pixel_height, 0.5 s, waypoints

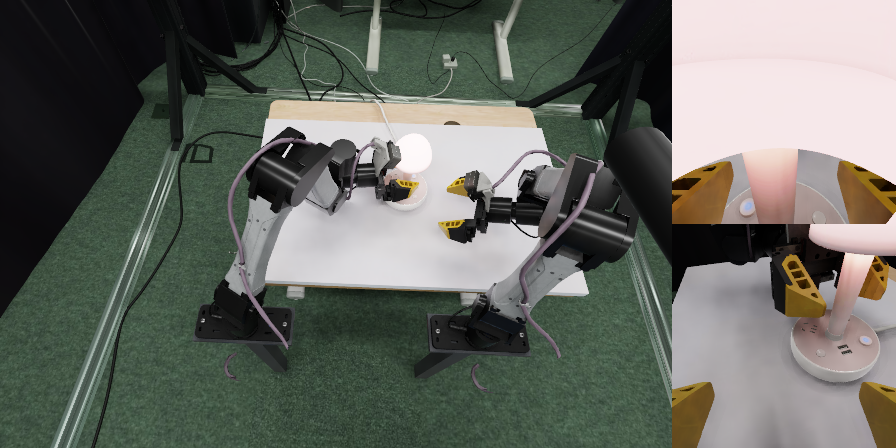R 258 738 445, -88 37 29, 32 1 95, 94. L 181 733 538, 100 2 9, 9 -1 -100, 66. Camera 824, 0 88 48, 100 0 0

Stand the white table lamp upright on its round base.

R448207086500500500501 L414173096499502500528
